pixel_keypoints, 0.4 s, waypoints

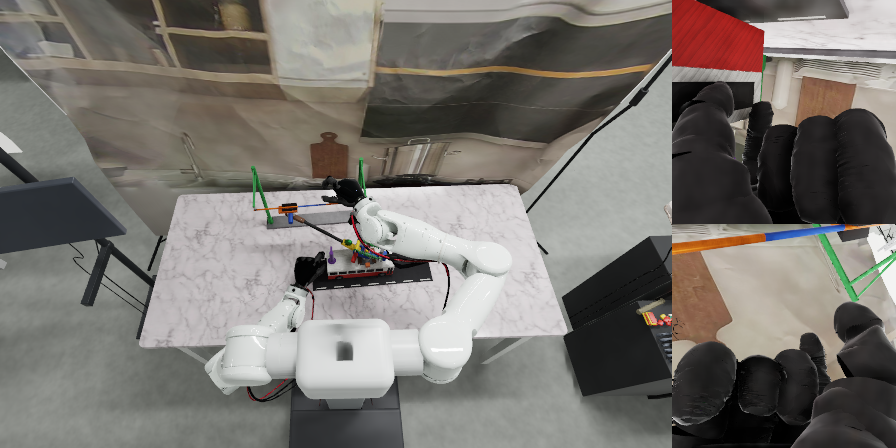R -38 -106 1217, -93 13 35, -4 89 -45, 26, tips 2 -144 198, -7 -165 188, -12 -132 120, 20 -127 119, 24 -145 107. L -47 147 1447, 82 -17 55, -27 -96 10, 22, tips -11 142 207, -5 165 192, -15 134 118, 3 130 110, 11 131 104. Camera 1382, -2 -52 -85

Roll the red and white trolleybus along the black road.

R522444500489442502488464498i500501500r500500500 L468565500492544501496564500i500499500r500500500
